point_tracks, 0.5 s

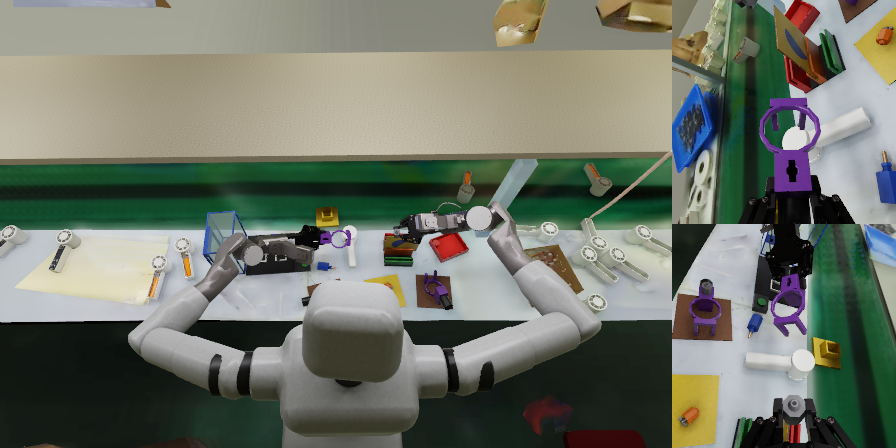R 193 25 1167, -80 16 58, -8 -98 17, 19. L -47 44 1226, 79 -9 61, -7 97 24, 30. Camera 1234, 0 -52 -85
0: (434.6, 225.9, 1.097)
1: (398.7, 238.3, 1.164)
2: (397.3, 225.8, 1.171)
10: (289.8, 241.8, 1.153)
11: (321.0, 244.6, 1.232)
12: (322.0, 230.0, 1.220)

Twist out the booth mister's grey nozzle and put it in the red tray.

0: (458.7, 230.0, 1.102)
1: (421.4, 235.0, 1.177)
2: (422.0, 229.0, 1.183)
10: (289.8, 241.8, 1.153)
11: (321.3, 240.3, 1.228)
12: (321.7, 234.4, 1.223)
